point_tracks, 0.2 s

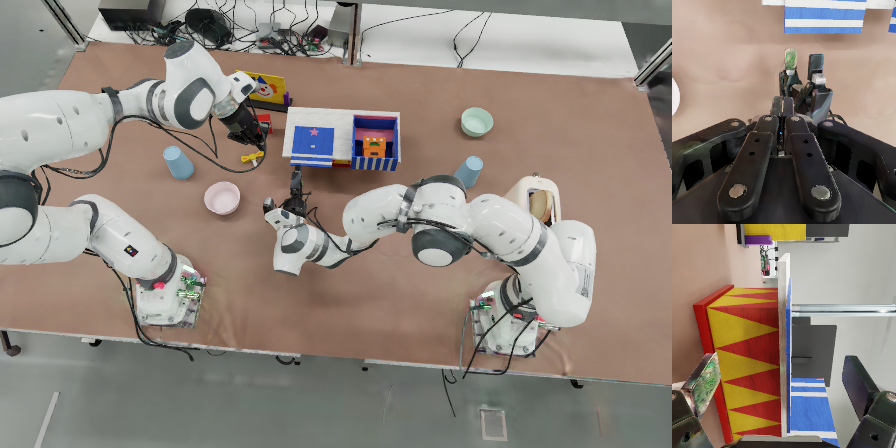R -120 -169 1246, 7 -90 44, 3 -44 -90, 85. L -213 -222 1082, 32 40 86, 95 -10 -31, 0. Camera 1190, 2 -40 -92
0: (295.4, 204.6, 1.193)
1: (300.6, 181.5, 1.293)
2: (298.8, 163.7, 1.199)
10: (239.3, 119.9, 0.979)
11: (265.1, 146.1, 1.079)
12: (258.8, 147.2, 1.085)

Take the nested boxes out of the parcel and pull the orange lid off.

0: (303.6, 196.1, 1.142)
1: (306.3, 178.4, 1.254)
2: (310.7, 156.1, 1.170)
10: (239.2, 119.9, 0.979)
11: (265.0, 146.1, 1.078)
12: (258.7, 147.2, 1.085)
